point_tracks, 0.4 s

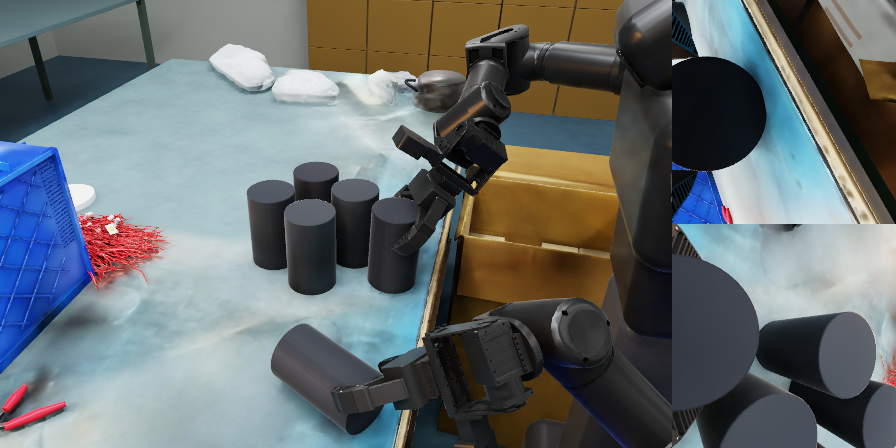R 92 31 1028, -62 70 35, -12 -53 84, 90. L 22 223 789, -67 28 69, -67 17 -72, 94. Camera 663, -1 -85 -53
0: (432.2, 193.2, 0.986)
1: (393.3, 258.7, 0.982)
2: (381.2, 225.0, 1.074)
10: (418.1, 376.2, 0.706)
11: (323.4, 401.1, 0.748)
12: (377.2, 369.9, 0.830)

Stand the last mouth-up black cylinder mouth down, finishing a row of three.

0: (432.6, 194.6, 0.989)
1: (393.8, 260.5, 0.983)
2: (381.9, 225.5, 1.080)
10: (406.1, 381.8, 0.722)
11: (313.9, 405.7, 0.763)
12: (367.7, 374.7, 0.846)
